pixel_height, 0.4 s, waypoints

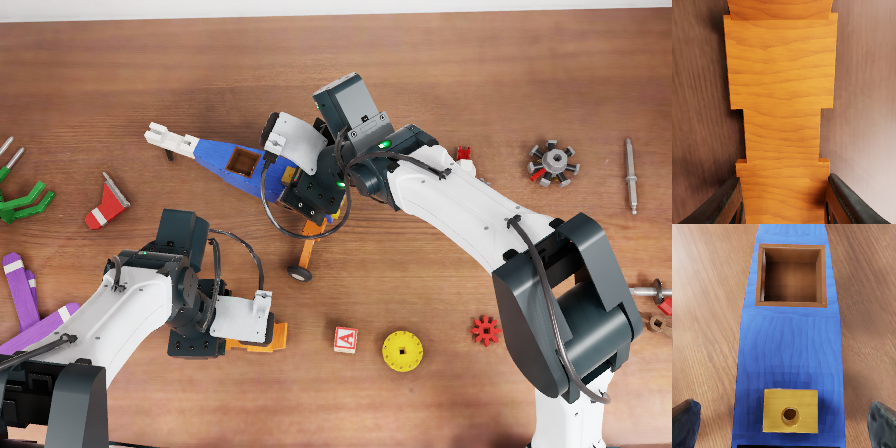R -63 794 373, -60 77 23, 35 0 94, 81. L -171 885 173, 17 98 -5, -4 -5 -100, 41. Camera 904, -1 93 36, 100 1 0

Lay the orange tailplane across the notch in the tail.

R295177110500500500501 L190302085507465501459
